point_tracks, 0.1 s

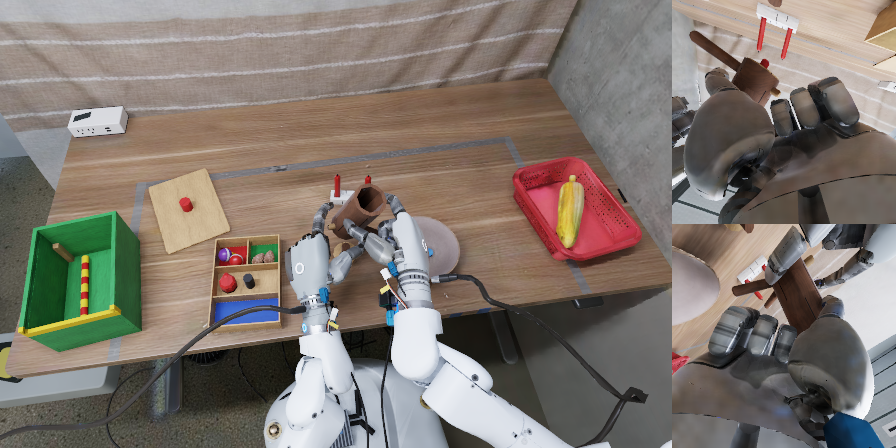R 45 -17 764, -70 -30 65, -66 63 -41, 57, tips -55 -130 235, -54 -201 236, -20 -142 134, 1 -143 131, 21 -149 124. L 19 8 816, 44 -41 80, -71 -70 3, 82, tips -76 120 219, -78 217 218, -32 149 122, -11 150 120, 9 156 113. Camera 850, 0 -54 -84
0: (412.7, 235.7, 0.686)
1: (372.9, 202.6, 0.779)
2: (347.0, 227.9, 0.748)
3: (-0.055, -0.130, 0.235)
4: (-0.054, -0.201, 0.236)
5: (-0.020, -0.142, 0.134)
6: (0.001, -0.143, 0.131)
7: (0.021, -0.149, 0.124)
10: (316.8, 256.2, 0.720)
11: (327.3, 210.1, 0.818)
12: (363.7, 245.8, 0.814)
13: (-0.076, 0.120, 0.219)
14: (-0.078, 0.217, 0.218)
15: (-0.032, 0.149, 0.122)
16: (-0.011, 0.150, 0.120)
17: (0.009, 0.156, 0.113)

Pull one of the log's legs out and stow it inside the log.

0: (412.6, 235.6, 0.686)
1: (365.9, 209.4, 0.770)
2: (354.5, 220.5, 0.756)
4: (-0.053, -0.200, 0.236)
10: (318.9, 254.2, 0.724)
11: (328.7, 207.8, 0.821)
12: (366.0, 244.5, 0.818)
17: (0.009, 0.157, 0.113)
